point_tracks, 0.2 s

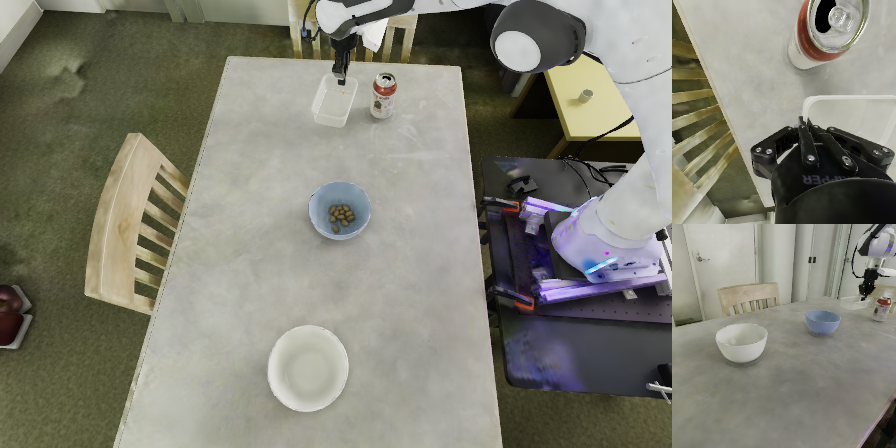R 18 -406 1072, -1 50 86, -26 83 -49, 5. Camera 852, 0 -46 -89
0: (343.2, 41.3, 0.968)
1: (343.3, 77.5, 1.078)
2: (341.1, 83.2, 1.066)

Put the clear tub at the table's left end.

0: (343.0, 42.2, 0.970)
1: (342.9, 78.6, 1.079)
2: (341.1, 83.3, 1.069)
